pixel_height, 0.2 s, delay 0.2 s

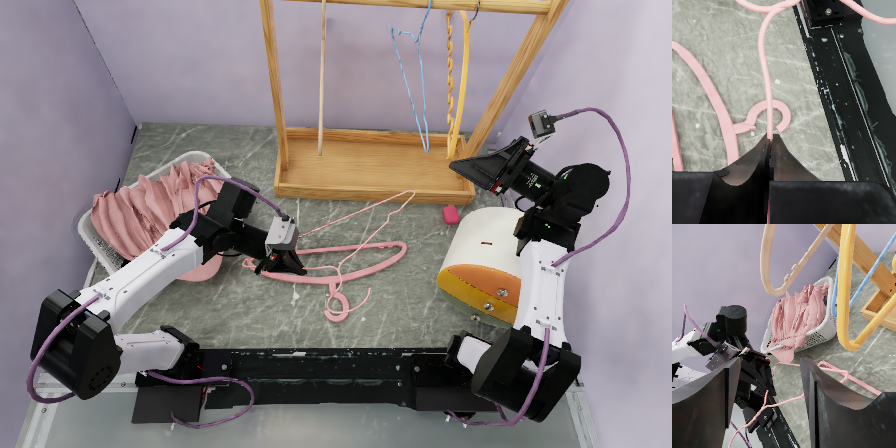R 250 557 469, -81 -9 57, 34 73 60, 47. L -37 762 348, 91 37 -21, -21 -3 -98, 3. Camera 966, 4 86 52, 100 -4 0

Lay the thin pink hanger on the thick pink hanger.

R488130459491513524501 L300274130507520523497
